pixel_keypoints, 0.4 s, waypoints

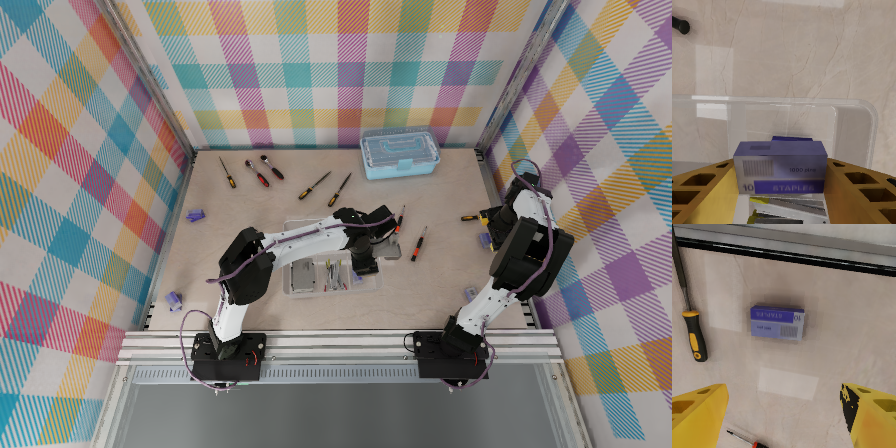R 474 33 986, 4 41 91, 15 90 -41, 73. L 91 105 920, 25 43 87, 11 88 -46, 50. Camera 950, -1 -51 -86

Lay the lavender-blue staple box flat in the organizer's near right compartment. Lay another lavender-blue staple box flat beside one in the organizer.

R673486502653488503661534502 L523533500532570503530541498
